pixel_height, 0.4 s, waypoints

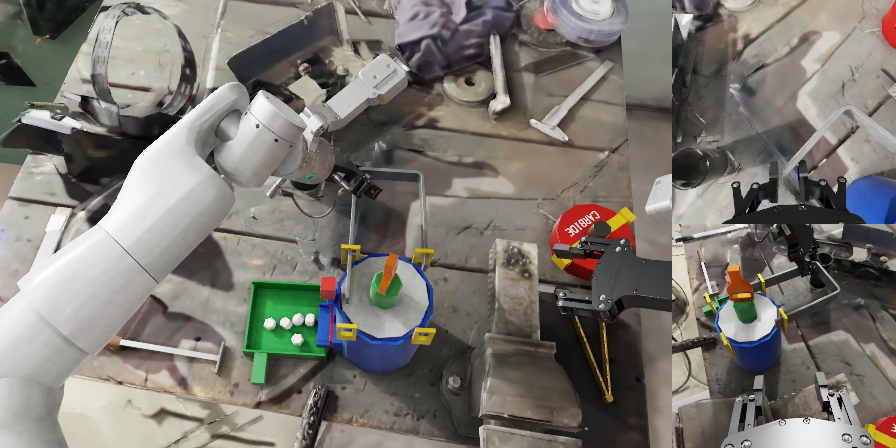R 247 607 258, -73 57 37, 46 0 89, 48. L 32 708 448, 43 82 38, 66 0 -75, 18. Camera 879, 0 89 46, 100 0 0

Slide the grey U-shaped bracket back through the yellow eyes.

R563273272500500500501 L359183171500500500482
